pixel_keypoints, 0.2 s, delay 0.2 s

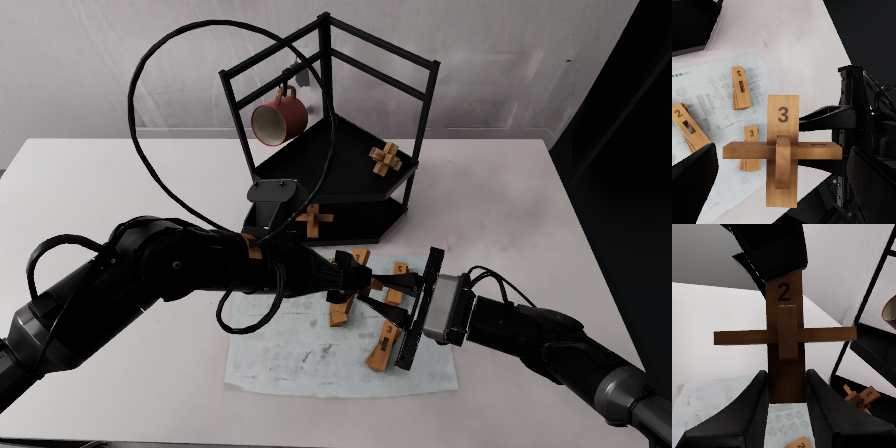R 49 92 522, -90 -25 35, 36 -89 30, 24. L -2 59 478, 66 13 74, 74 7 -67, 86. Camera 715, -1 -57 -82

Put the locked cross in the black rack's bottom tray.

R623642500531615503538582496 L422562497530578501471560495
